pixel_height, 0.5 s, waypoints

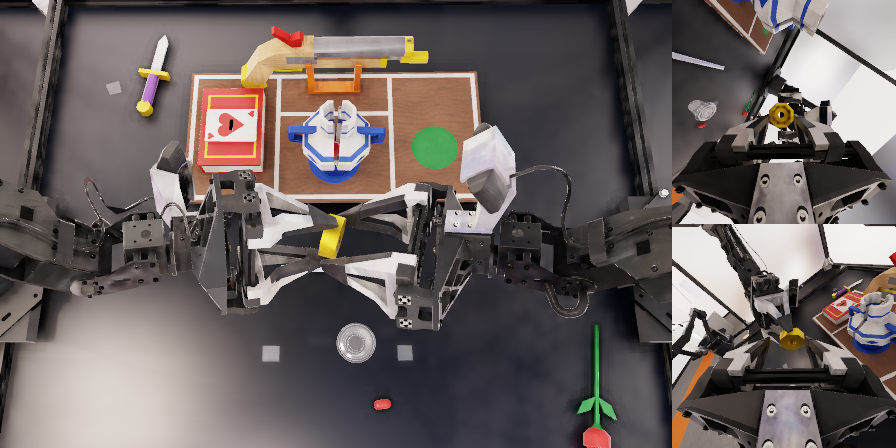R 2 503 125, -96 22 14, 24 51 83, 60. L -17 508 128, 96 23 16, 12 -86 50, 42. Camera 693, -1 96 27, 100 1 0

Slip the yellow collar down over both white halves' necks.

R341238187499501499497 L323239185500500500487
